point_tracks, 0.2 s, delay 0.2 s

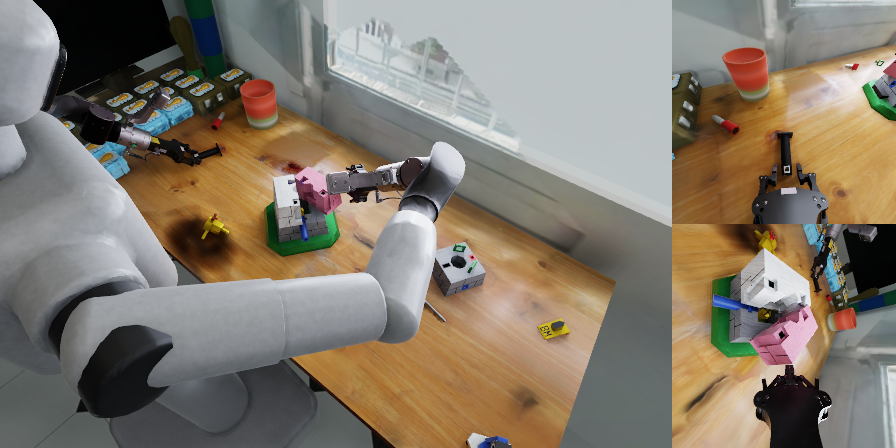R 21 -94 881, -60 2 80, -12 -99 -6, 0. L -431 -206 1081, 66 15 73, 46 69 -56, 38. Camera 735, 0 -62 -78
0: (378.2, 180.3, 0.785)
1: (345.1, 190.0, 0.882)
2: (344.2, 182.0, 0.881)
10: (153.0, 143.7, 0.993)
11: (196.3, 162.0, 1.065)
12: (191.9, 150.9, 1.097)

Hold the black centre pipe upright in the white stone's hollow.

0: (378.2, 180.2, 0.785)
1: (345.1, 189.9, 0.882)
2: (344.2, 181.9, 0.881)
10: (154.7, 144.7, 0.997)
11: (197.7, 162.7, 1.069)
12: (193.3, 151.7, 1.101)
